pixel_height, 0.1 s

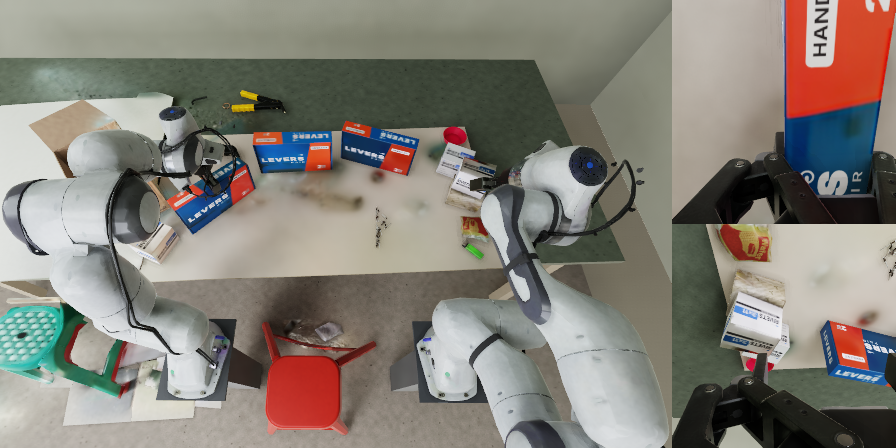R 422 767 513, -2 89 46, -100 -1 -2, 88. L -409 1017 669, 1 100 -2, -67 2 74, 49. Camera 1146, 2 89 46, 100 -2 0

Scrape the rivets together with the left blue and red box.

R490188379 L211182129502500501460
